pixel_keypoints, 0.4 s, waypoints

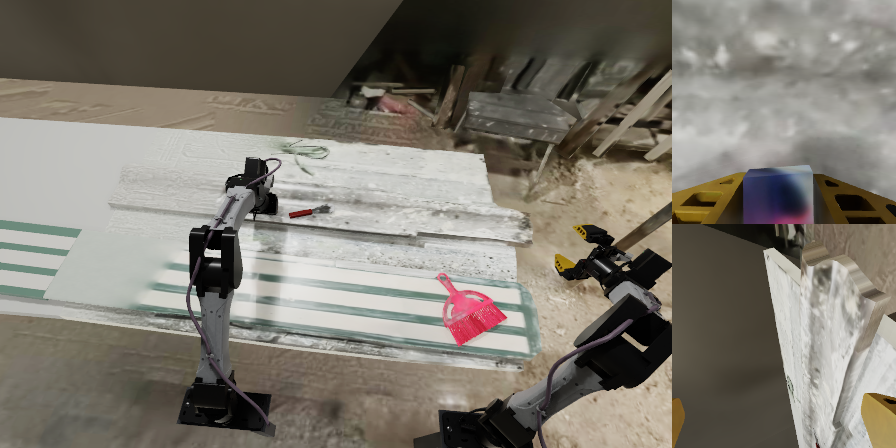R 632 52 953, -28 -57 77, -15 82 55, 90. L -227 -53 1137, 2 15 99, 100 6 -3, 30. Camera 951, 1 -56 -83

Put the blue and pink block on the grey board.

R765578516736512519718556512 L422466512434478511428478510
